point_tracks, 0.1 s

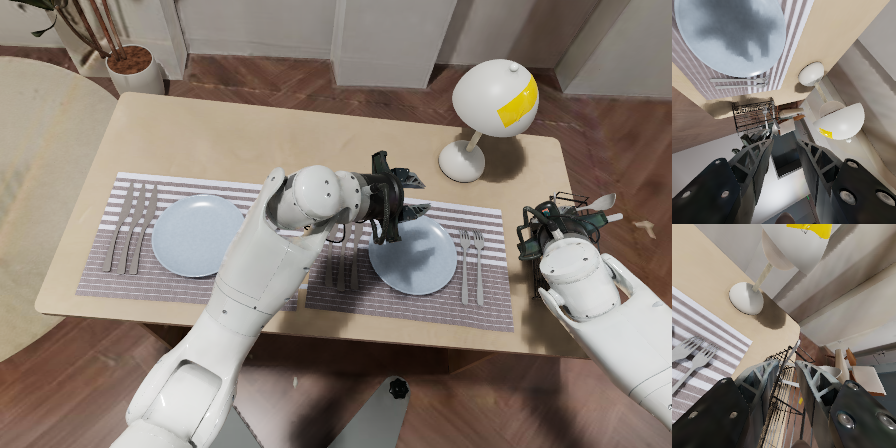R 419 -20 818, 28 -42 87, 78 -42 -46, 27. L 154 -49 732, 79 -7 61, -16 -98 10, 28. Camera 849, 9 -47 -88
0: (562.9, 241.5, 0.714)
1: (539.1, 218.7, 0.828)
2: (563.7, 208.3, 0.807)
10: (373.9, 197.8, 0.659)
11: (421.6, 182.4, 0.735)
12: (426.6, 209.0, 0.730)

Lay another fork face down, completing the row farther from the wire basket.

0: (562.1, 231.5, 0.716)
1: (540.6, 211.3, 0.830)
2: (567.2, 203.9, 0.809)
10: (373.9, 197.9, 0.659)
11: (421.7, 182.3, 0.735)
12: (426.7, 209.1, 0.730)
